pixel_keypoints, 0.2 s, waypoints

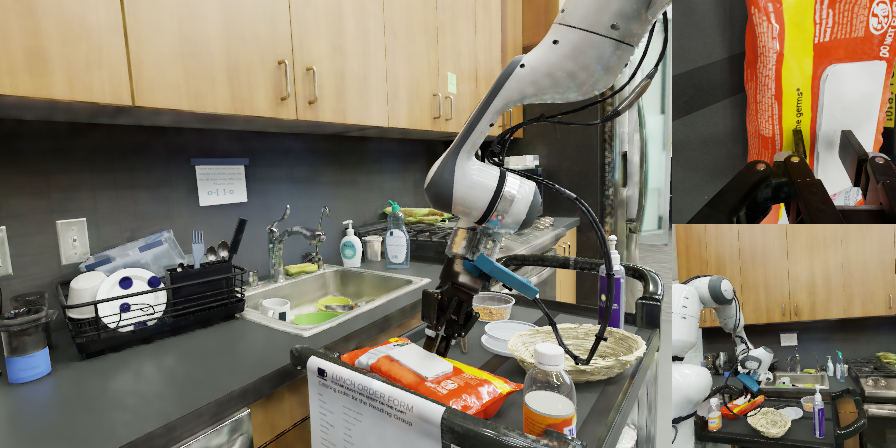R 178 220 724, -38 91 -14, -78 -40 -48, 31. Camera 377, -6 -99 -12

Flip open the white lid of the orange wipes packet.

R617593492603693489586684492
